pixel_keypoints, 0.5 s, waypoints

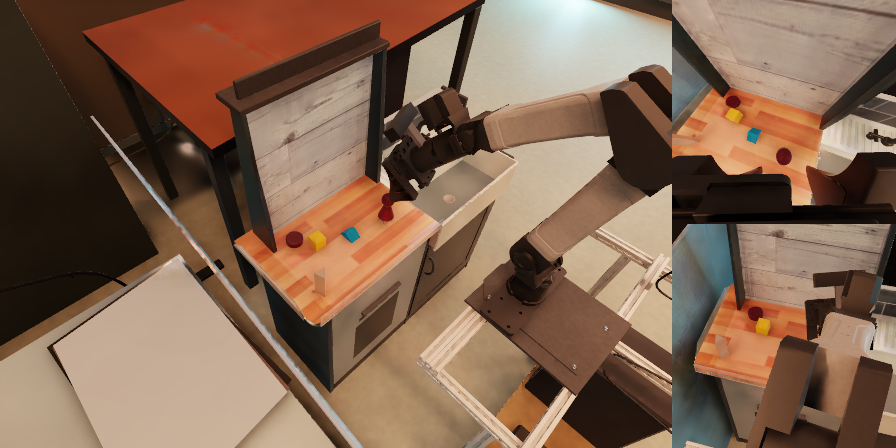R 140 -77 877, -60 23 76, 47 -68 57, 67. Camera 735, 0 -65 -76

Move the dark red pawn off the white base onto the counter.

R593438548544482542560443544
